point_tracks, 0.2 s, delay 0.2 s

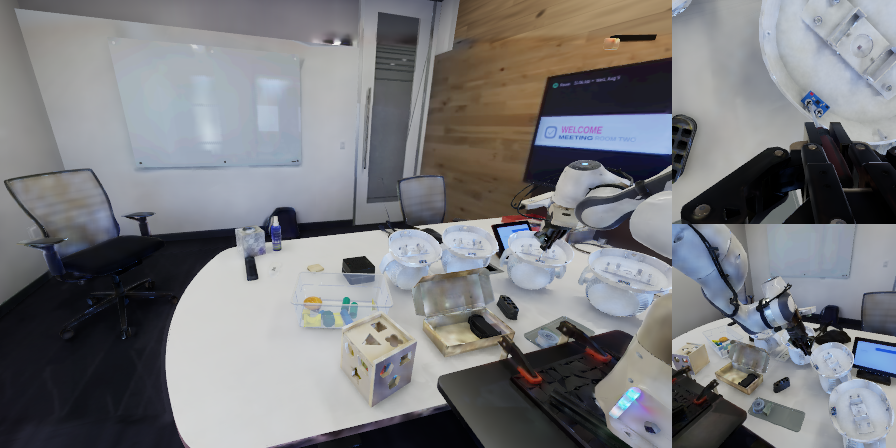R 781 82 1008, 17 74 65, 96 -28 7, 14. Camera 655, 3 -94 -35
0: (557.5, 222.0, 0.930)
1: (541.6, 247.2, 1.007)
2: (549.8, 244.6, 1.010)

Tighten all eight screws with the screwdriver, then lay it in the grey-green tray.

0: (557.1, 222.3, 0.933)
1: (542.2, 246.2, 1.013)
2: (548.3, 246.1, 1.009)
